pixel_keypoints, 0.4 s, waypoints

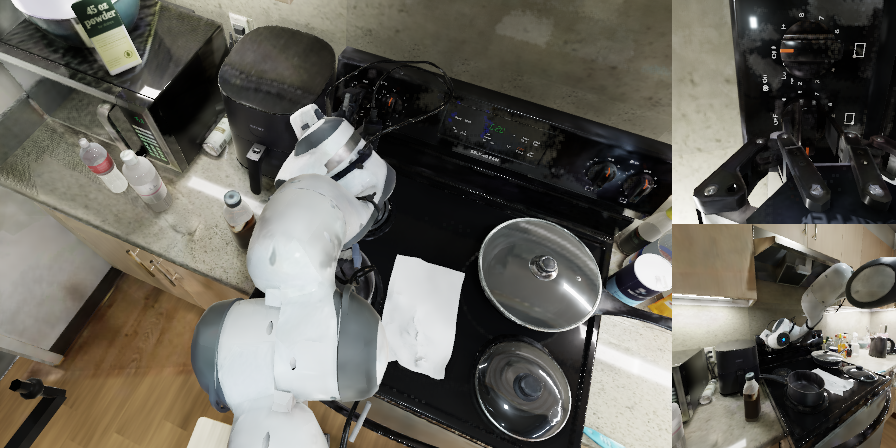R 53 -284 995, 40 -68 62, -10 64 76, 37. Camera 979, 0 -46 -89

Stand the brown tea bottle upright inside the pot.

R458385380494352419487383405
